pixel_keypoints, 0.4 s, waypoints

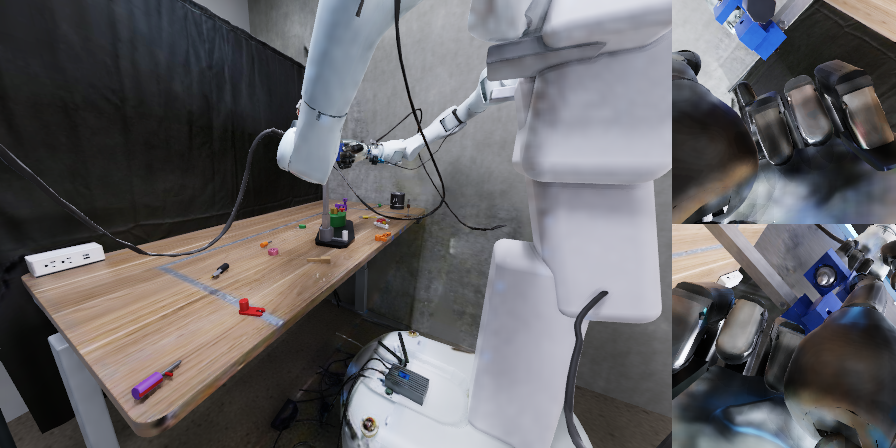R -5 -237 798, -40 44 -80, 91 10 -40, 70, tips -31 -123 247, -31 -210 247, -5 -142 145, 21 -138 143, 37 -147 131. L -32 -259 700, 58 -19 79, -81 -12 57, 40, tips -45 142 232, -45 192 230, -20 155 132, 0 156 130, 15 166 116. Camera 294, 0 -97 -26

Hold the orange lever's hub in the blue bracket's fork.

R512388503492398493505397515t500501500i500500500m500500500r500500500 L459359500480368504498365496t500500500i500500500
